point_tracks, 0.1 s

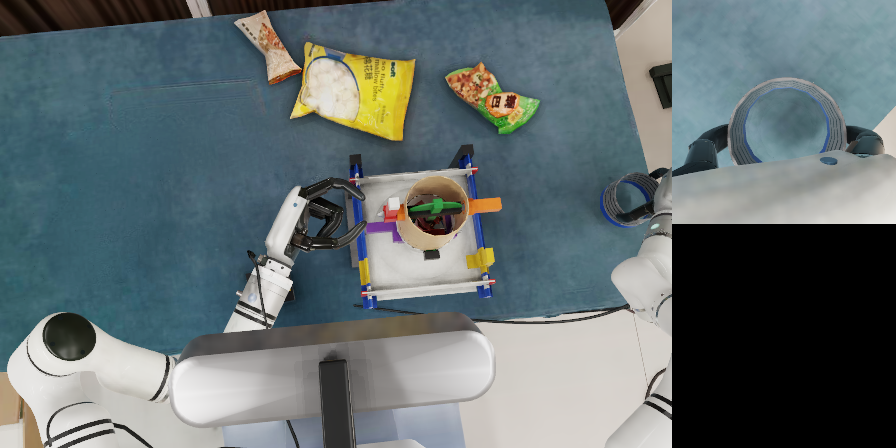R 559 -46 1071, -26 0 96, 65 -74 18, 91, tips -2 78 138, -10 159 146, -18 69 92, -34 75 80, -50 77 69. L 35 -17 779, 94 -15 -32, -8 -97 22, 29, tips -1 97 119, 17 124 146, 21 69 88, 37 74 78, 53 78 69. Camera 1119, 0 -23 -97
0: (690.9, 196.5, 0.955)
1: (618.6, 221.1, 1.061)
2: (652.1, 177.6, 1.080)
3: (-0.002, 0.078, 0.138)
4: (-0.010, 0.159, 0.146)
5: (-0.018, 0.069, 0.092)
6: (-0.034, 0.075, 0.080)
7: (-0.050, 0.077, 0.069)
10: (281.7, 224.3, 0.817)
11: (360.3, 194.1, 0.784)
12: (363.4, 228.8, 0.773)
13: (-0.001, 0.097, 0.119)
14: (0.017, 0.124, 0.146)
15: (0.021, 0.069, 0.088)
16: (0.037, 0.074, 0.078)
17: (0.053, 0.078, 0.069)

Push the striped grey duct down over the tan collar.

0: (693.6, 192.1, 0.915)
1: (625.6, 209.5, 1.025)
2: (645.3, 182.4, 1.037)
10: (281.6, 224.3, 0.817)
11: (360.3, 194.2, 0.784)
12: (363.4, 228.7, 0.773)
13: (-0.002, 0.098, 0.118)
14: (0.017, 0.123, 0.146)
15: (0.020, 0.069, 0.088)
